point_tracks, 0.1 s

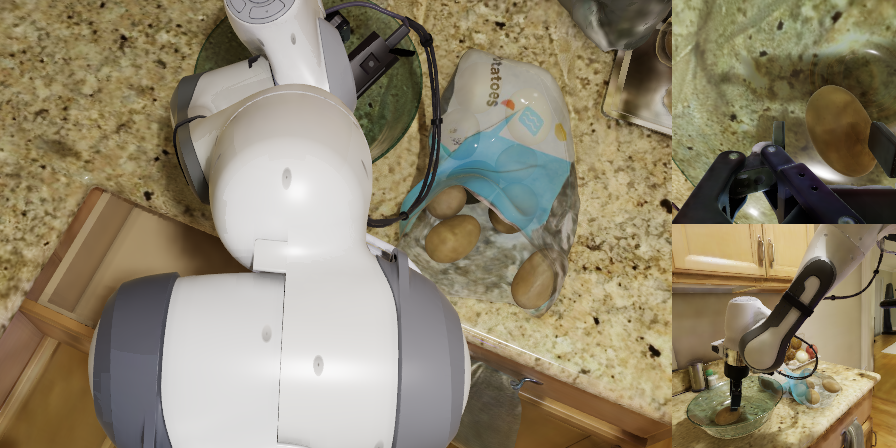R -34 -197 1097, 11 6 99, -74 68 4, 65. Camera 1010, 0 -39 -92
0: (296.2, 50.1, 0.978)
1: (334.3, 51.7, 1.095)
2: (286.5, 96.2, 1.099)

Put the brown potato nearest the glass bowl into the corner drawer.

0: (311.4, 66.3, 0.905)
1: (348.7, 72.6, 1.025)
2: (290.4, 110.5, 1.025)
